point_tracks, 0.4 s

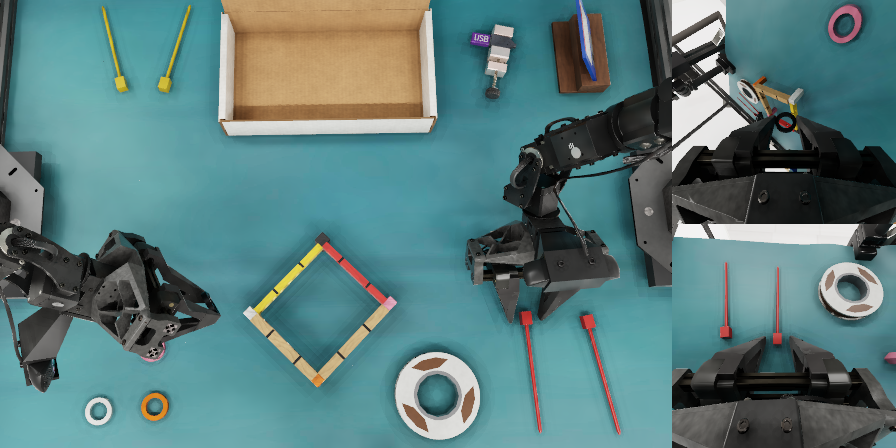R 232 105 744, 6 86 50, -100 7 -1, 34. L -149 90 666, 67 33 66, -46 -52 72, 30. Camera 766, 0 -21 -98
0: (537.3, 225.5, 0.684)
1: (548.6, 308.9, 0.744)
2: (504.8, 312.0, 0.744)
10: (96.8, 276.8, 0.586)
11: (192.6, 292.9, 0.684)
12: (206.3, 321.6, 0.647)

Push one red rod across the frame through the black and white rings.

0: (537.2, 225.5, 0.684)
1: (548.7, 308.8, 0.744)
2: (504.6, 311.9, 0.744)
10: (158.9, 288.9, 0.568)
11: (244.5, 287.6, 0.669)
12: (253.9, 300.0, 0.658)
